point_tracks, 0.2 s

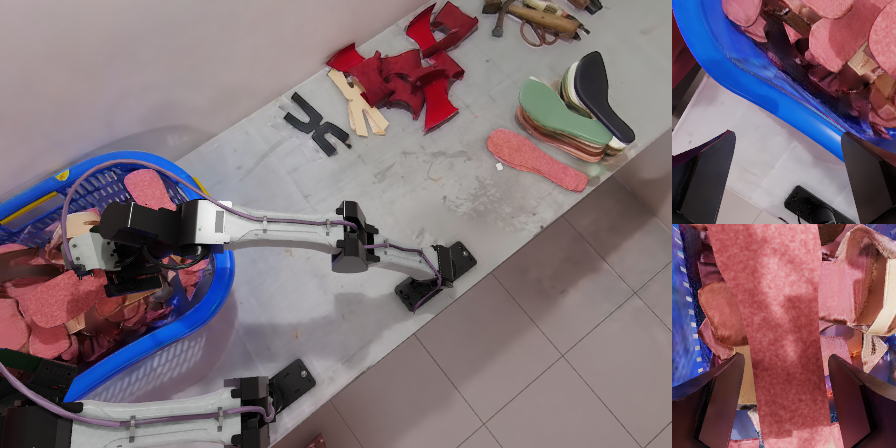R -386 81 843, -81 37 45, -33 -93 16, 68. L -450 265 696, -63 1 77, 34 -90 29, 87. Camera 1074, 0 -31 -95
0: (166.3, 245.4, 0.789)
1: (129.9, 291.4, 0.836)
2: (117.3, 245.7, 0.850)
10: (48.7, 426.9, 0.603)
11: (54.5, 365.3, 0.711)
12: (17.1, 437.0, 0.681)

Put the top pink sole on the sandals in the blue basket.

0: (162.2, 244.8, 0.787)
1: (121.2, 286.1, 0.830)
2: (111.0, 248.4, 0.840)
10: (48.7, 426.9, 0.603)
11: (54.5, 365.3, 0.711)
12: (17.0, 437.0, 0.681)
